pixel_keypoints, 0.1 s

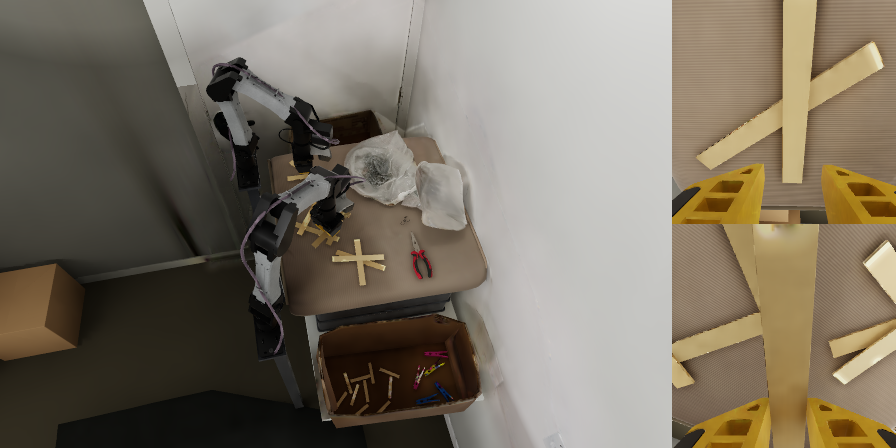R -25 19 1396, 3 58 81, 75 52 -40, 17. L -116 -205 1566, -3 54 84, 16 83 -53, 31. Camera 1262, 0 -54 -84

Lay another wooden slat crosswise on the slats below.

R484461505483490506488500507 L466379499468424497467405501
